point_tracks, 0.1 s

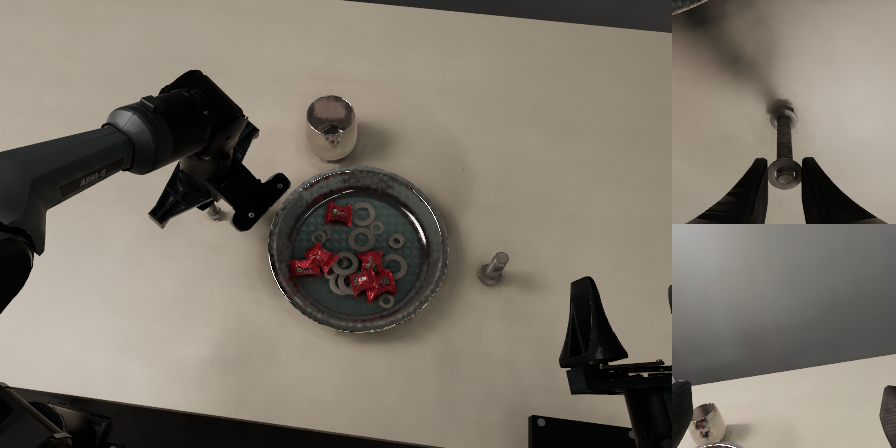R 261 62 514, -7 -92 38, 95 6 31, 100. L -165 -40 761, -19 28 94, -63 70 -34, 18. Camera 741, 0 -42 -91
0: (676.8, 442.5, 0.468)
1: (580.0, 294.4, 0.495)
2: (689.1, 296.9, 0.533)
10: (206.4, 157.2, 0.648)
11: (197.1, 203.2, 0.754)
12: (217.9, 183.2, 0.767)

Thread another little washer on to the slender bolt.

0: (676.7, 442.5, 0.468)
1: (580.0, 294.4, 0.495)
2: (689.2, 296.9, 0.533)
10: (208.2, 159.3, 0.650)
11: (199.8, 203.4, 0.757)
12: (217.4, 186.4, 0.768)
